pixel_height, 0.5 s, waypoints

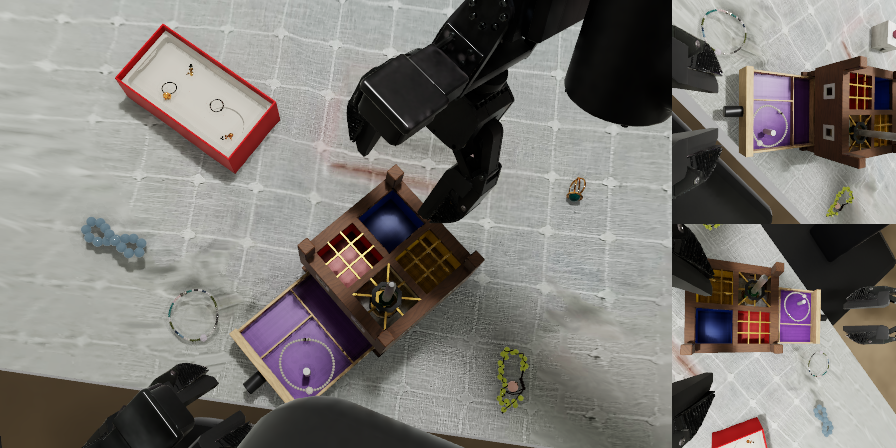R 53 677 223, -33 89 -30, -67 1 75, 76. L -121 795 20, 46 79 40, 65 0 -76, 36. Camera 867, 0 97 26, 100 0 0

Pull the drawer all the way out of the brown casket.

R416144163499502501501 L222402073500500500499
